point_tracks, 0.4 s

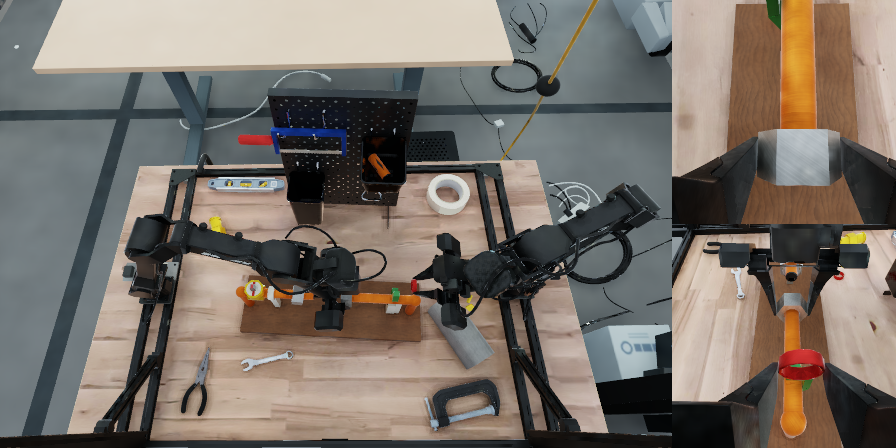R 174 130 834, -77 24 59, 6 -90 44, 28. L 24 172 936, 52 41 75, -6 89 -44, 48. Camera 1029, -3 -45 -89
0: (474.6, 276.7, 0.763)
1: (419.2, 297.1, 0.823)
2: (418.5, 275.1, 0.844)
10: (318.2, 281.6, 0.845)
11: (345.4, 311.2, 0.920)
12: (346.9, 283.0, 0.951)

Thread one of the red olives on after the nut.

0: (474.5, 276.6, 0.763)
1: (419.0, 294.3, 0.826)
2: (418.5, 277.7, 0.842)
10: (322.0, 281.6, 0.843)
11: (349.4, 307.2, 0.922)
12: (350.3, 286.7, 0.944)
